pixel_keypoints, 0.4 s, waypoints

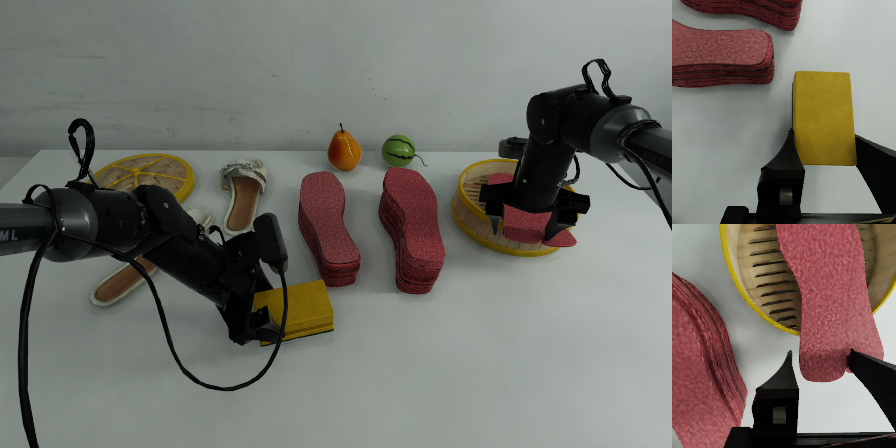R 297 6 636, 14 63 77, 95 14 -28, 71. L -89 122 543, 46 57 68, 27 64 -72, 61. Camera 512, 1 -74 -67

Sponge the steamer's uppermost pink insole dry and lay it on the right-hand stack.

R703424500652498501717511499 L377568500439664509432604493
